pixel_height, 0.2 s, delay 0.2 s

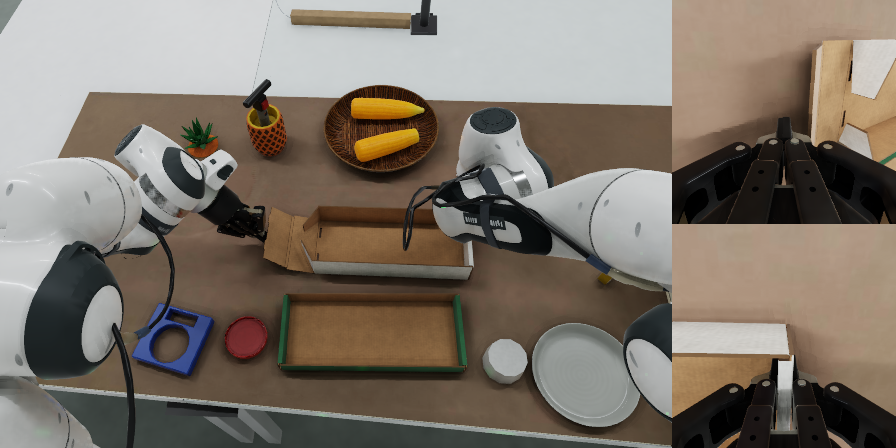R 218 926 537, 2 100 0, 100 -2 -5, 10. L -211 912 534, 51 86 -7, 85 -52 -7, 1. Camera 949, -5 85 52, 100 6 0

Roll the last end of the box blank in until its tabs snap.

R467234012499501495490 L285234050502497498499
